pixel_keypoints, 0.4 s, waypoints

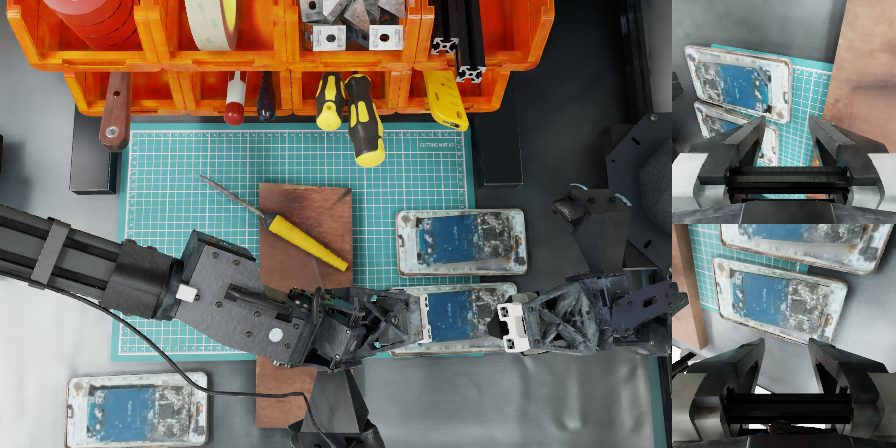R 198 112 619, -45 22 87, 88 -4 47, 40. L 45 108 622, 39 14 91, -92 13 37, 39. Camera 689, 3 -18 -98

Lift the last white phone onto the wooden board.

R602707470510705476561697478 L311736455369719461410719461
